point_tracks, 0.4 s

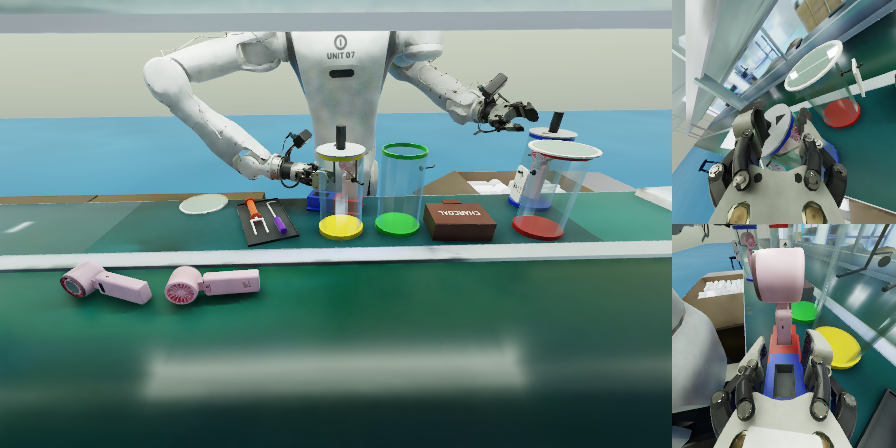R -22 -140 928, 96 20 -19, -27 48 -83, 50. L 546 -294 876, 36 46 -81, -70 71 9, 40. Camera 441, -1 -87 -50
0: (291.7, 170.9, 0.951)
1: (331.9, 173.7, 0.957)
2: (325.3, 181.9, 0.899)
10: (494.6, 113.9, 0.973)
11: (519.3, 128.9, 0.879)
12: (535.3, 113.3, 0.873)

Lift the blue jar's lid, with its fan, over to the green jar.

0: (291.7, 170.9, 0.951)
1: (331.9, 173.7, 0.957)
2: (325.2, 181.9, 0.898)
10: (505.9, 110.8, 0.990)
11: (529.2, 118.4, 0.882)
12: (548.4, 109.8, 0.892)
